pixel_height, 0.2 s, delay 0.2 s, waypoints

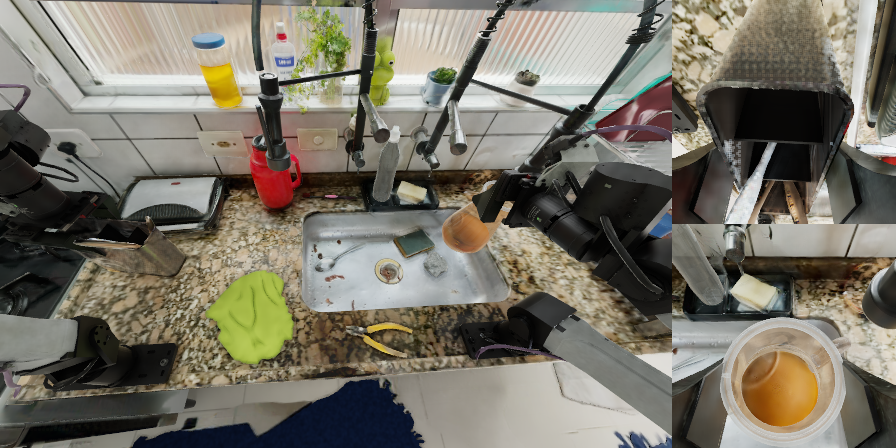R 345 341 339, -7 28 96, 100 1 7, 77. L -456 411 268, -3 100 -1, 9 1 100, 64. Camera 561, 3 79 61, 100 -3 0

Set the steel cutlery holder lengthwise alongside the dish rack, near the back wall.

R499203208498481497459 L104236157500499500459
